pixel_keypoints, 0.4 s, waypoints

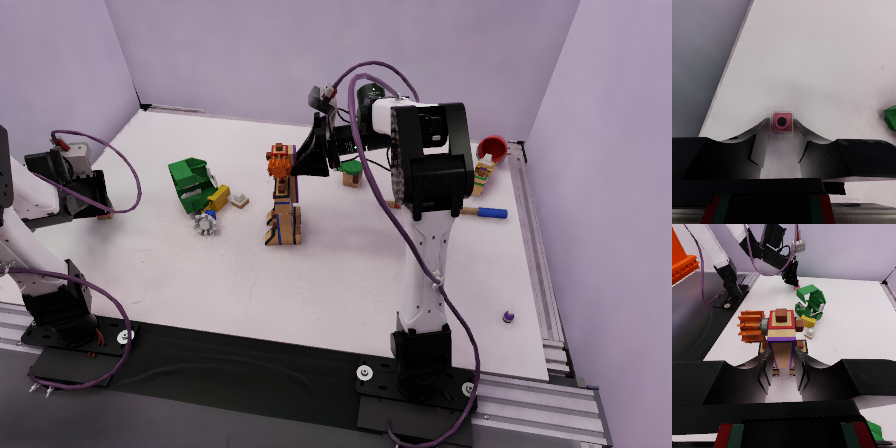R -82 -122 878, -99 15 6, -6 -69 72, 31. L -551 -47 1012, -12 -26 96, 99 -9 10, 37. Camera 727, 0 -70 -71

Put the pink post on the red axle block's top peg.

R520405516463428526463412517 L238475483268457484256458487
